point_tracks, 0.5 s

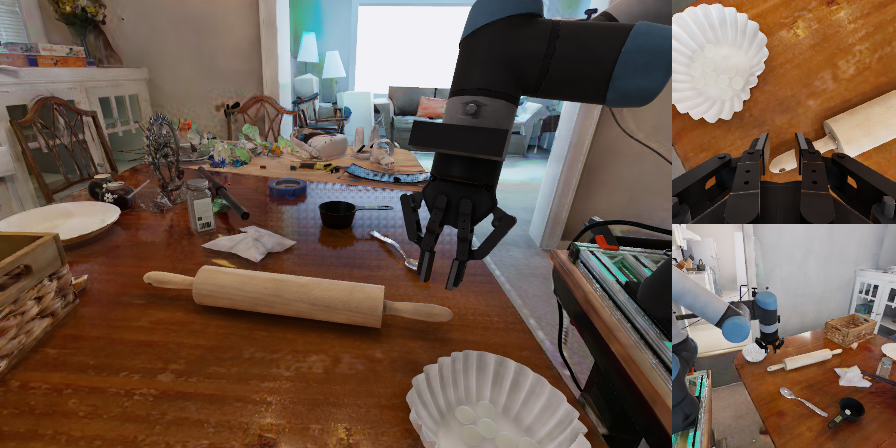R 125 55 426, -19 97 14, -84 -24 49, 25. Camera 329, 3 -92 -40
0: (464.9, 170.6, 0.409)
1: (459.3, 275.6, 0.415)
2: (422.7, 264.4, 0.437)

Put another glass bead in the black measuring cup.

0: (551.4, 233.3, 0.313)
1: (532.0, 366.7, 0.322)
2: (484.0, 341.4, 0.350)
